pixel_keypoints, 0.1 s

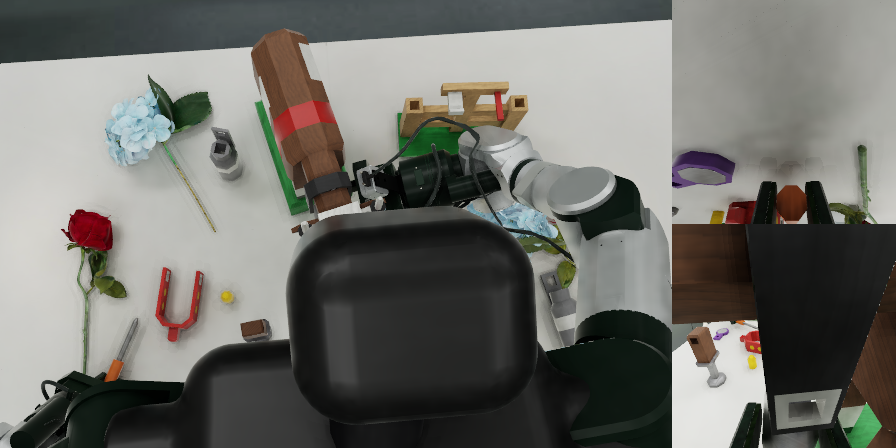R -1 -26 1074, -95 24 17, -20 -95 22, 37. L -378 264 1131, 14 -21 97, -94 -32 7, 18. Camera 1192, 0 -22 -98

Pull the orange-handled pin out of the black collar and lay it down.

R573447500501484504499467496 L238787503270733502281738503
